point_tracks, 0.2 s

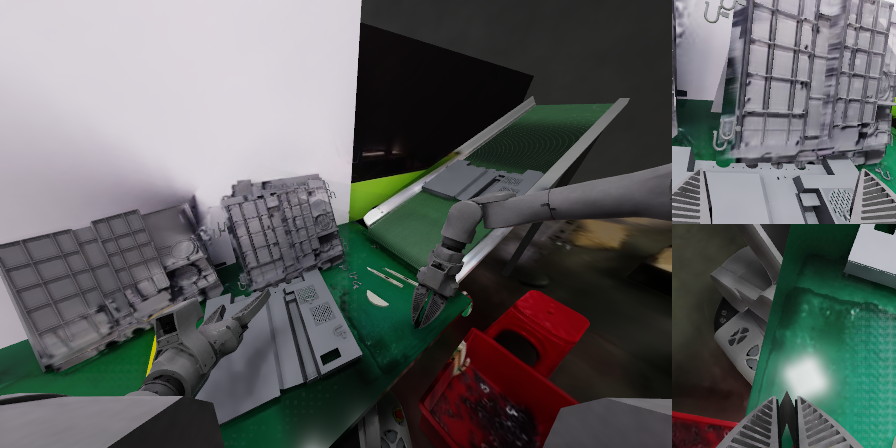R 247 290 561, -26 94 22, -73 -35 59, 13. L -243 206 502, -1 -12 99, 94 -34 -3, 119. Base. Camera 603, 2 -87 -50
0: (434.1, 286.3, 0.534)
1: (424.4, 324.7, 0.551)
2: (413.5, 317.5, 0.571)
10: (217.2, 332.5, 0.383)
11: (269.1, 292.8, 0.500)
12: (221.1, 309.6, 0.505)
base: (0.000, 0.000, 0.000)

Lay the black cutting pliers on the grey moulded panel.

0: (418.5, 281.5, 0.533)
1: (407.2, 319.0, 0.553)
2: (398.9, 312.9, 0.570)
